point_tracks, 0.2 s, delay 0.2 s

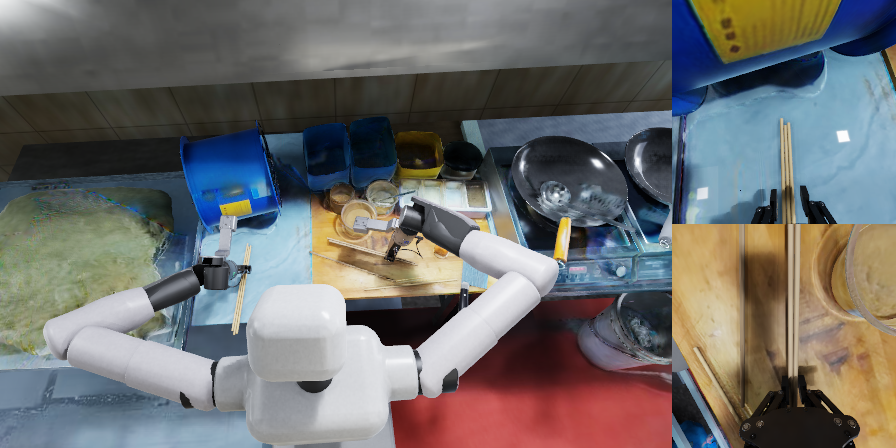R 166 99 1283, -14 44 89, 32 -83 46, 11. L -298 140 1264, 4 9 100, 100 2 -4, 29. Camera 1193, -2 -50 -87
0: (398.4, 239.7, 1.176)
1: (386.6, 259.3, 1.275)
2: (389.1, 250.9, 1.290)
10: (229.9, 269.4, 1.144)
11: (249.0, 268.9, 1.263)
12: (233.7, 268.4, 1.265)

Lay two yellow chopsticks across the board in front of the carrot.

0: (406.4, 239.6, 1.177)
1: (394.1, 258.5, 1.277)
2: (395.7, 252.0, 1.288)
10: (229.9, 269.5, 1.144)
11: (249.0, 268.9, 1.263)
12: (233.7, 268.5, 1.265)
